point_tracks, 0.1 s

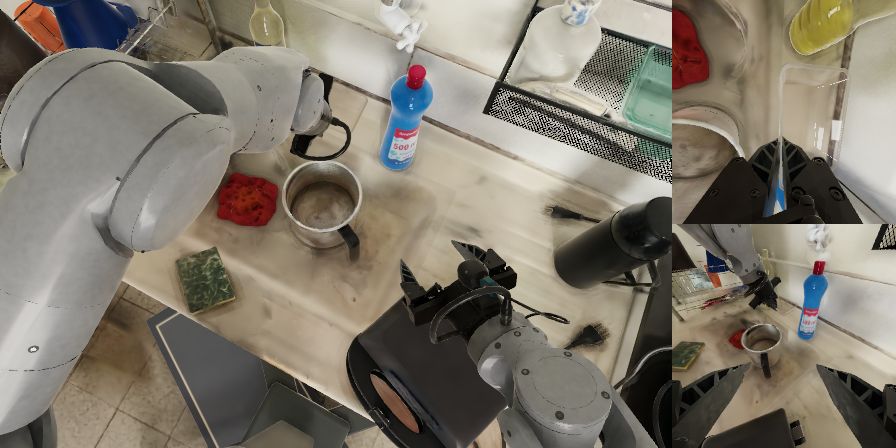R 133 44 604, -30 -54 79, 94 -33 13, 78. L -17 -184 811, 20 -4 98, 38 -92 -11, 1. Camera 867, 0 -36 -93
0: (478.3, 316.0, 0.510)
1: (398.5, 267.4, 0.598)
2: (461.9, 244.0, 0.611)
10: (310.5, 112.6, 0.693)
11: (329.0, 121.1, 0.810)
12: (324.9, 131.4, 0.812)

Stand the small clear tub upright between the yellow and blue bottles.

0: (478.2, 316.0, 0.509)
1: (398.2, 267.5, 0.597)
2: (462.1, 243.9, 0.611)
10: (312.8, 121.1, 0.726)
11: (329.9, 128.9, 0.843)
12: (325.6, 138.3, 0.845)
